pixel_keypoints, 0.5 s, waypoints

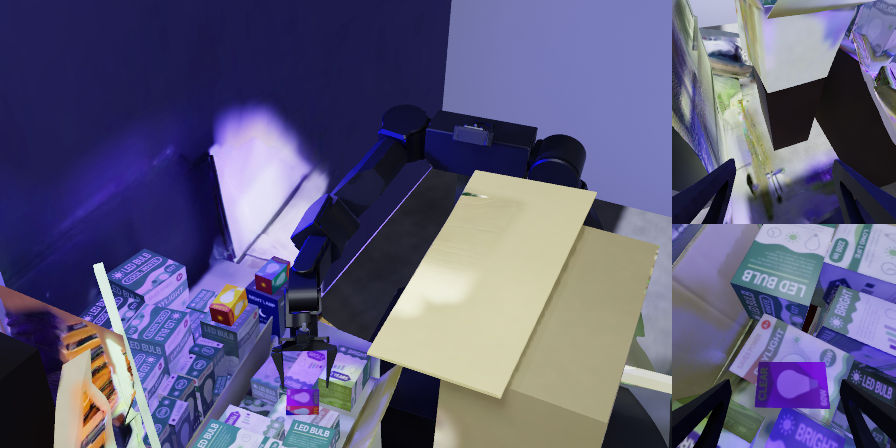R -62 318 1567, 3 99 -15, -100 3 -2, 84. L 317 192 1942, -65 72 -25, -68 -41 61, 74. Base. Camera 1427, 0 -83 -56

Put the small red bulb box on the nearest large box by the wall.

R467662504495749504442752505 L655562500611601501643629499
